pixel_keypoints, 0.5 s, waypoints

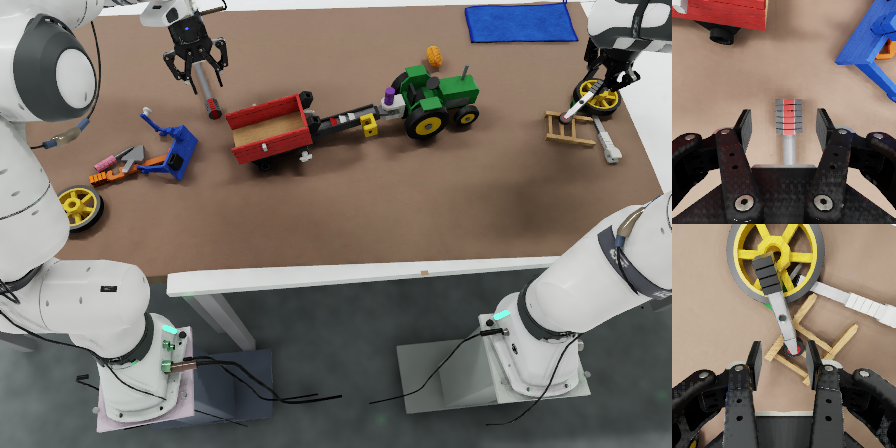R 592 -322 1048, 5 35 93, 42 84 -34, 41. L -302 -325 1078, 14 72 68, -93 33 -15, 58. Camera 914, 0 -44 -90

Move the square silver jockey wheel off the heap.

R789226502752266503770299501 L355219500356303499390287500
